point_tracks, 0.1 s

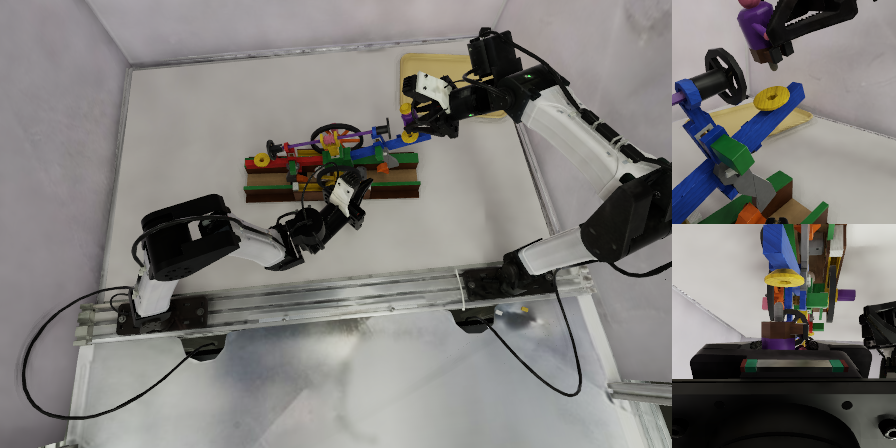R 154 -216 765, -75 7 66, -13 96 -25, 39. L 71 -87 809, 70 -68 20, 71 65 -26, 0. Camera 885, -2 -36 -93
0: (468.9, 102.0, 0.686)
1: (412.4, 105.9, 0.773)
2: (410.1, 131.5, 0.758)
10: (329.8, 221.6, 0.785)
11: (372.3, 186.8, 0.807)
12: (365.6, 181.0, 0.812)

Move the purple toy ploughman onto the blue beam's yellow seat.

0: (461.7, 107.1, 0.699)
1: (406.7, 112.8, 0.785)
2: (404.7, 135.0, 0.771)
